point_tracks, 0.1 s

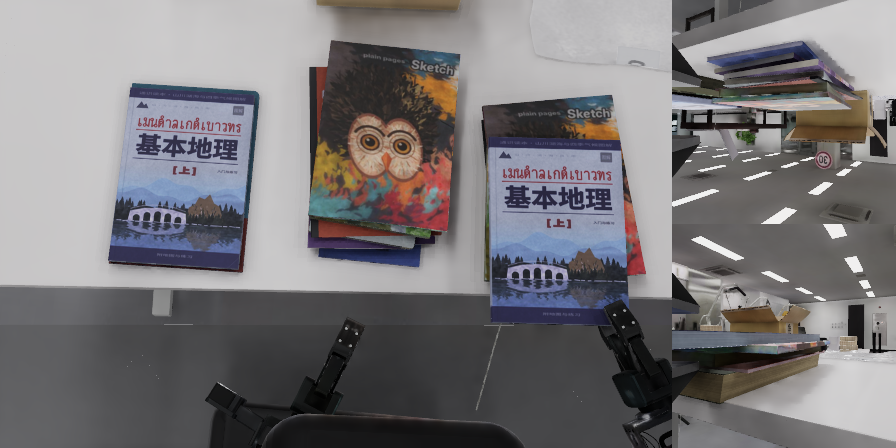R 371 122 1100, -39 -90 20, 0 22 98, 37. L 19 143 1063, 44 -86 24, 3 -26 -97, 37. Camera 1152, 0 -22 -98
0: (653.5, 398.6, 1.076)
1: (618.7, 312.3, 1.073)
2: (604.9, 317.0, 1.128)
10: (309.2, 418.7, 1.033)
11: (351.7, 330.7, 1.035)
12: (349.9, 336.5, 1.090)

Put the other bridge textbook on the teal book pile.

0: (643.5, 398.4, 1.076)
1: (608.6, 312.1, 1.073)
2: (595.3, 316.8, 1.128)
10: (301.3, 422.1, 1.036)
11: (342.9, 334.1, 1.035)
12: (341.9, 338.9, 1.091)
